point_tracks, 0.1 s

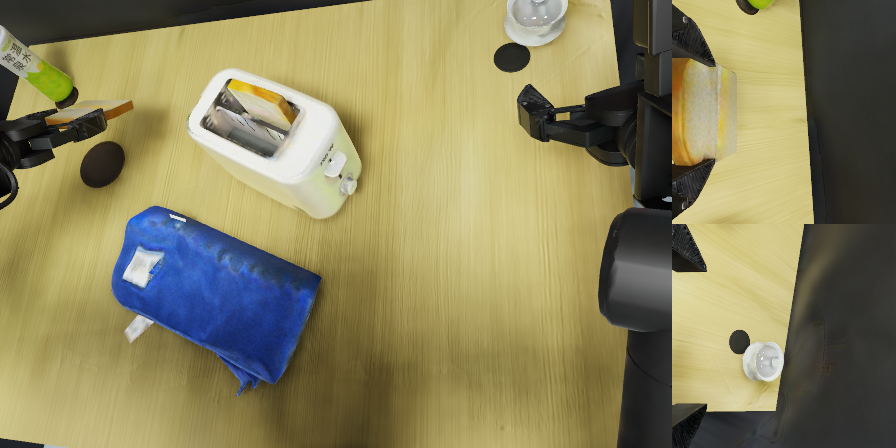R 269 -165 522, 0 -56 83, 96 -24 -16, 108. L -405 -172 758, 22 -48 85, 97 5 -23, 82. Camera 712, -25 -30 -92
0: (638.7, 113.4, 0.422)
1: (521.5, 90.5, 0.532)
2: (643.1, 56.3, 0.511)
10: (22.4, 141.0, 0.656)
11: (109.1, 115.7, 0.746)
12: (54.4, 115.9, 0.769)

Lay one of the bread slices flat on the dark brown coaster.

10: (27.8, 155.7, 0.684)
11: (107.9, 126.5, 0.774)
12: (56.5, 128.1, 0.796)
